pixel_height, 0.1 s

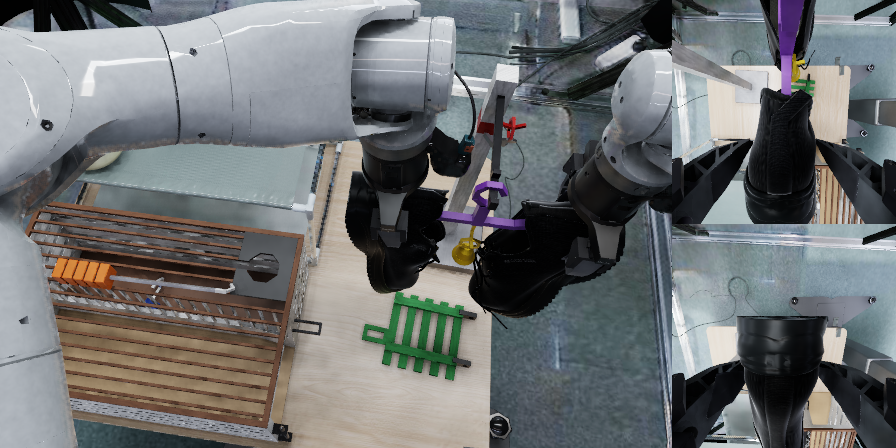R 278 611 304, -4 100 0, -16 0 -99, 78. L 74 611 338, 10 99 -1, -15 0 -99, 77. Camera 928, 0 89 46, 100 0 0

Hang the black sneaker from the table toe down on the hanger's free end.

R568228332500500500501 L394203333500500500501
